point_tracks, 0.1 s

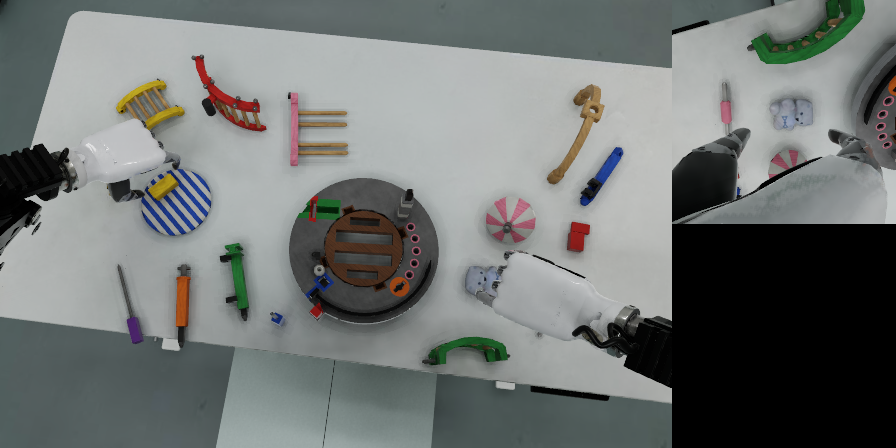R 238 106 689, 2 22 97, -94 -34 10, 67, tips -26 121 206, -29 199 210, -39 127 163, -60 130 156, -82 134 150. L -293 -71 825, 14 40 91, 74 -65 17, 61, tips 27 102 189, 28 196 198, 37 127 148, 58 132 142, 80 136 135. Camera 773, -1 -29 -96
0: (544.1, 293.5, 0.572)
1: (542.0, 313.0, 0.685)
2: (479.7, 290.3, 0.693)
3: (-0.026, 0.121, 0.206)
4: (-0.029, 0.199, 0.210)
5: (-0.039, 0.127, 0.163)
6: (-0.060, 0.130, 0.156)
7: (-0.082, 0.134, 0.150)
10: (117.3, 140.1, 0.717)
11: (175.9, 165.1, 0.832)
12: (136.3, 196.4, 0.818)
13: (0.027, 0.102, 0.189)
14: (0.028, 0.196, 0.198)
15: (0.037, 0.127, 0.148)
16: (0.058, 0.132, 0.142)
17: (0.080, 0.136, 0.135)

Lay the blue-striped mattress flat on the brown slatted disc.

0: (544.1, 293.7, 0.572)
1: (543.7, 313.8, 0.684)
2: (478.0, 289.8, 0.694)
3: (-0.026, 0.122, 0.205)
10: (119.9, 142.7, 0.722)
11: (177.0, 167.7, 0.838)
12: (139.0, 198.0, 0.824)
